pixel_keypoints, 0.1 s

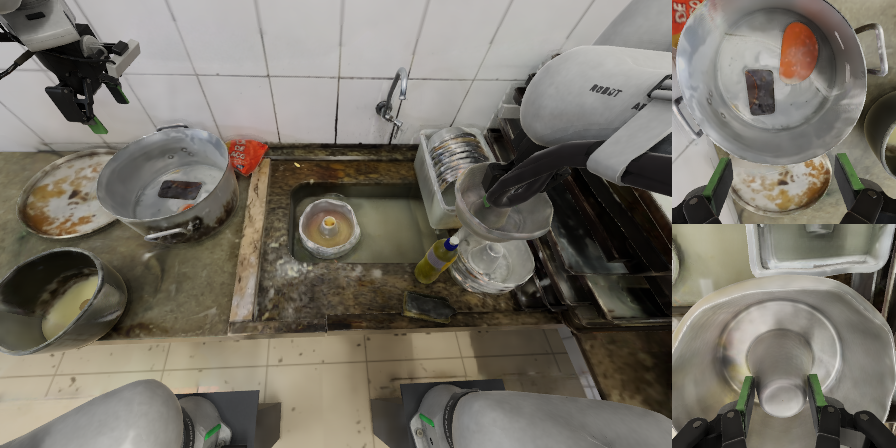R 332 -49 552, -4 52 85, 100 -2 6, 51. L -457 -219 566, -5 51 86, -5 85 -52, 90. Camera 864, 5 -51 -86

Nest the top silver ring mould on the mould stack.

R724411496669474499689473496 L235253500266372497293316503
